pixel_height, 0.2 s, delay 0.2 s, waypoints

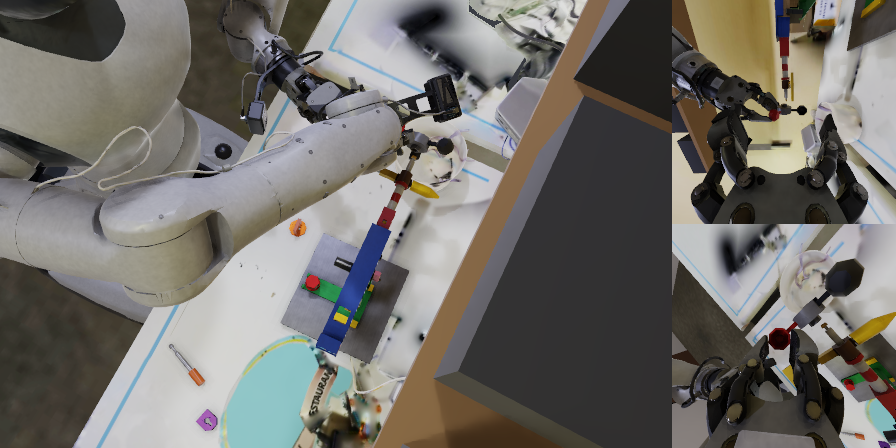R 102 948 463, 28 84 46, 32 37 -87, 28. L -3 977 479, 66 3 -75, -3 100 2, 100. Camera 1199, 0 96 29, 100 0 0

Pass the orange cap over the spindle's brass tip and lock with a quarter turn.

R396130243494501503472 L335125221500500500501
